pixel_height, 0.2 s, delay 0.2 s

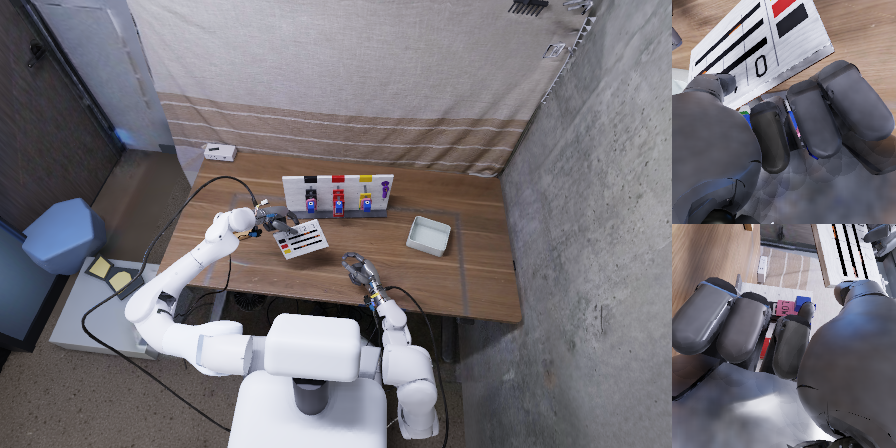R 48 1229 623, -88 -37 29, -6 -53 -84, 24, tips -22 -147 235, -17 -173 233, -4 -138 138, 19 -142 130, 32 -145 124. L -120 1136 696, 56 78 -29, -8 40 91, 8, tips -43 157 224, -42 172 225, -18 138 131, 4 142 127, 23 144 123. Camera 1394, 1 84 54, 100 -2 0

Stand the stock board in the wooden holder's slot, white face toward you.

R343260165500500500503t500499500i500501500 L279228249509490507492r500500500l500500500
